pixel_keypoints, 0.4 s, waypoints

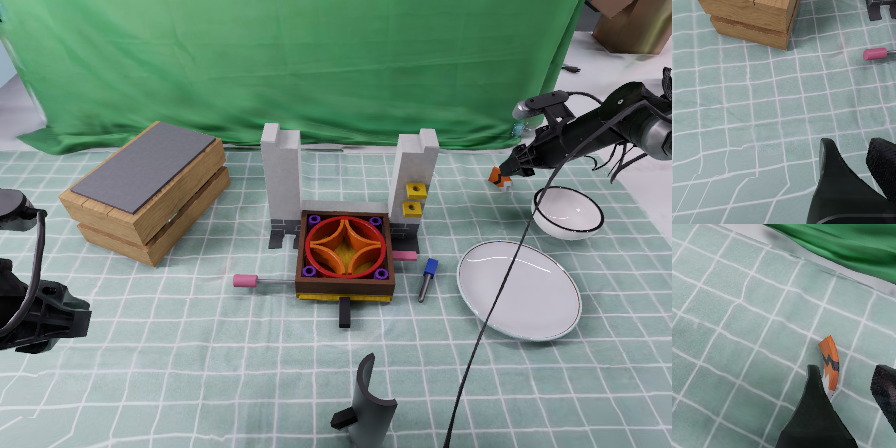R 326 -108 733, -29 18 94, 89 -31 33, 41. L -257 80 372, 4 20 98, 99 11 -6, 27. Camera 517, 3 -68 -73

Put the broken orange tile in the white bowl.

R713392555653429550676418545 L115631500247632500202624500
